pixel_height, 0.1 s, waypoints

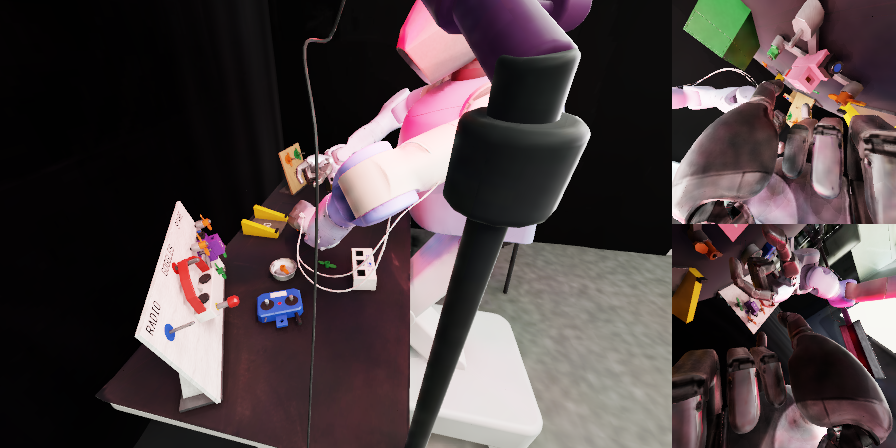R -94 436 908, -18 37 -91, 98 13 -14, 34, tips -53 -67 200, -49 -109 200, -28 -75 101, -8 -76 93, 11 -84 84. L -69 529 847, 27 64 72, -94 0 35, 45, tips -52 68 197, -50 123 196, -28 79 96, -7 80 91, 13 87 82. Camera 597, 0 55 83, 100 0 0

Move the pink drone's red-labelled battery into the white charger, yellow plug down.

R309183160499501499502t500499500i500500500 L318216058499499501503t500501500i500500500
